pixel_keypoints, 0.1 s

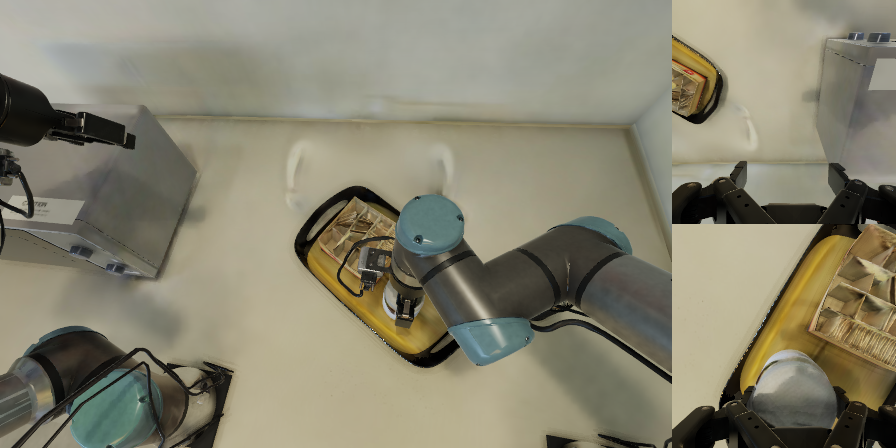R 138 142 656, 9 46 88, 23 -87 43, 81. L -359 -131 519, 17 1 98, -98 -11 17, 87. Camera 781, -10 -46 -88

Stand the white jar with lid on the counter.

R549601464544649483549604457 L191339500245373501305379499
